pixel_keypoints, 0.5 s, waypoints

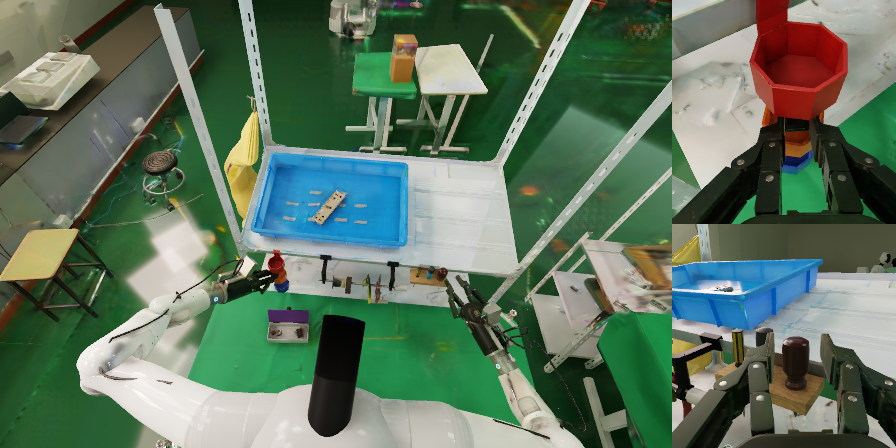R 379 185 1112, -37 -80 47, 93 -29 23, 38. L -233 187 1273, 57 -13 81, 74 51 -43, 20. Camera 1281, 3 -65 -76

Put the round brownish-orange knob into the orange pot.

R637636500607590499624579501 L416586510442576512438572506
